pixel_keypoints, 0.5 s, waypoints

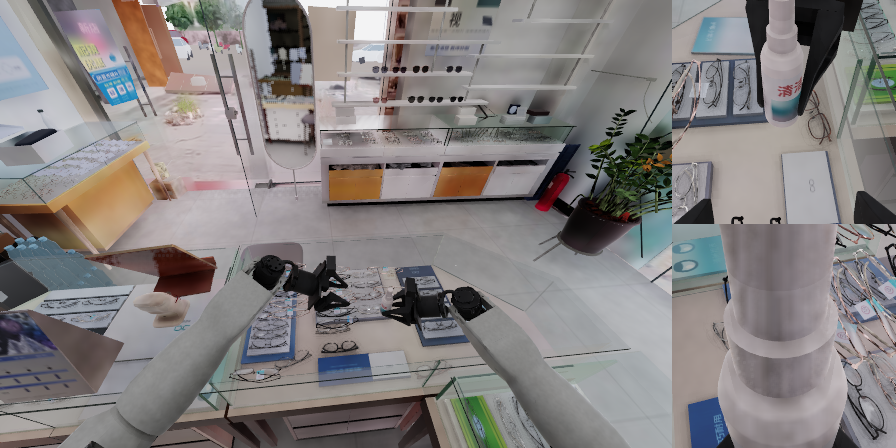R 146 246 688, -90 19 39, 19 -63 75, 29. L 23 190 638, 88 35 31, 2 64 -77, 55. Base. Camera 713, 1 -77 -64

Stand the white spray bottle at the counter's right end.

R619622502575636506574617496 L444578478487619475487579487 B500500500
